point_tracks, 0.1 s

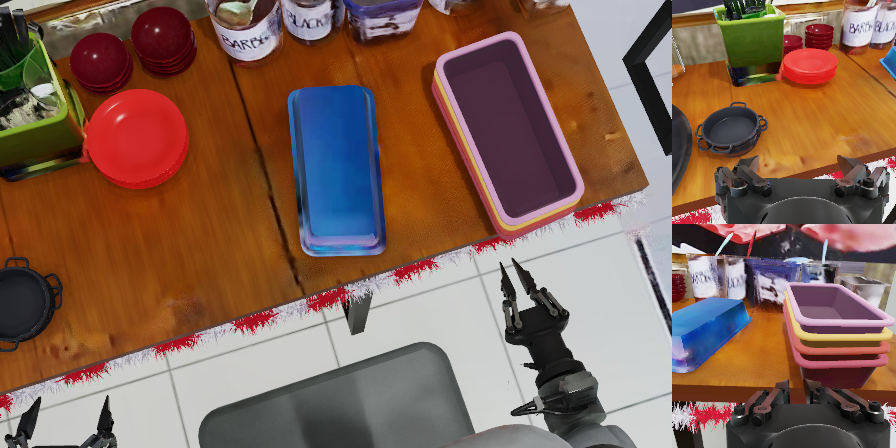R 252 62 1220, -27 -79 56, 95 -31 1, 19. L -344 231 1096, -1 -64 77, 100 -2 0, 89. Camera 1248, 0 -26 -97
0: (541.9, 337.0, 1.153)
1: (496.1, 270.4, 1.220)
2: (521.3, 262.1, 1.221)
10: (50.4, 480.3, 1.004)
11: (115.1, 399.5, 1.096)
12: (31.6, 401.0, 1.096)

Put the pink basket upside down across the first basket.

0: (575.3, 331.3, 1.151)
1: (529.1, 265.3, 1.221)
2: (553.6, 252.8, 1.209)
